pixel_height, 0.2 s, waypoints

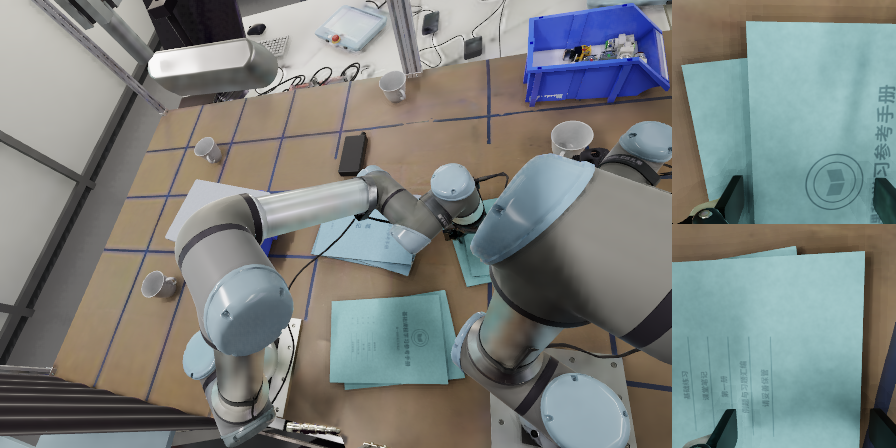R 289 911 377, -15 99 0, 99 15 1, 88. L 69 913 373, 17 99 1, 99 -17 1, 87. Camera 927, -30 84 44, 94 34 0

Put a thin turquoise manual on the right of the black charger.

R571223015500500500500 L479237014
